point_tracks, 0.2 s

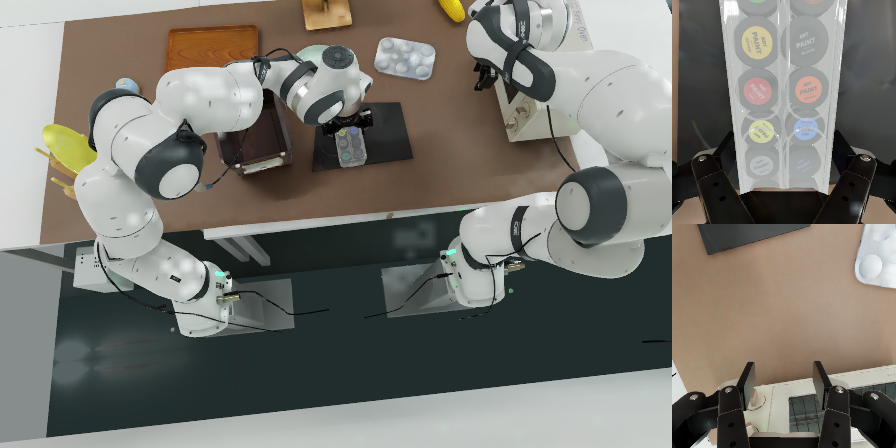R 376 -384 1031, 1 29 96, 8 -95 29, 57. L 38 -267 1169, 10 27 96, 98 -18 -5, 82. Camera 1086, -1 -28 -96
0: (496.1, 45.2, 0.916)
1: (479.0, 90.7, 1.020)
2: (478.3, 66.0, 1.042)
10: (345.6, 113.1, 1.054)
11: (365.5, 131.7, 1.166)
12: (331.8, 138.1, 1.172)

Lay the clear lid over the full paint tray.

0: (496.0, 45.2, 0.915)
1: (479.0, 90.8, 1.019)
2: (478.3, 65.9, 1.041)
10: (350.9, 113.6, 1.063)
11: (367.5, 132.8, 1.179)
12: (334.1, 137.7, 1.178)
